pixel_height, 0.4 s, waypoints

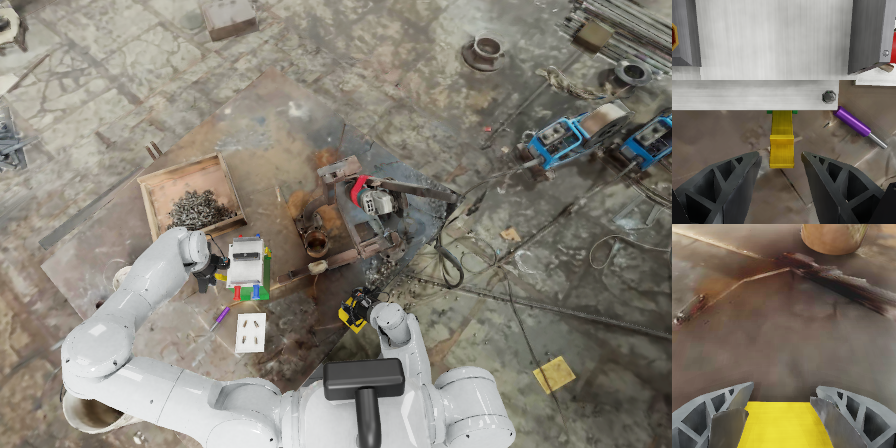R 41 1202 268, -49 74 46, 68 -1 73, 46. L -380 1082 312, 0 100 0, 5 0 -100, 28. Camera 1213, -1 91 41, 100 1 0

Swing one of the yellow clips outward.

R350298018500500500499 L214276138500500500501
